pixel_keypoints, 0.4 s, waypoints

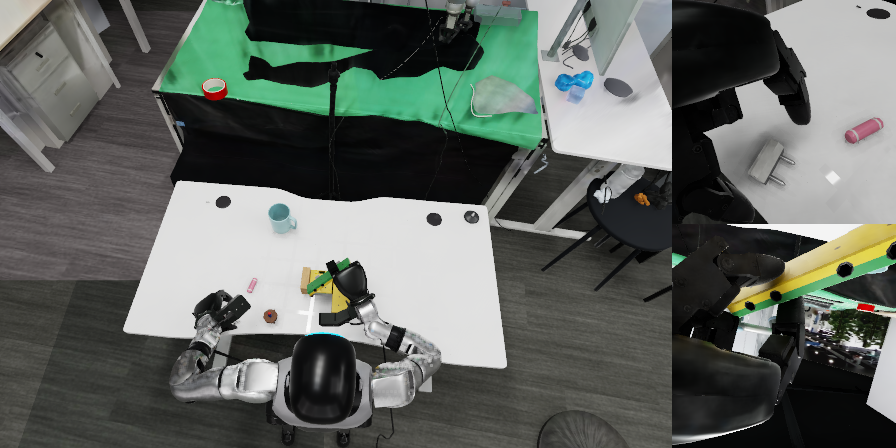R 0 140 1129, -28 -17 94, -59 -75 -31, 14, tips -8 75 129, -7 98 128, -48 45 63. L -318 274 1218, 37 45 81, 26 79 -56, 79, tips 1 -41 133, -1 -131 132, -40 -46 63. Camera 1255, 2 -51 -86

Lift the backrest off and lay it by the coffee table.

R515607483501581477496575477t500500500i500500500 L387590494414639471415603480t500499500i500501500
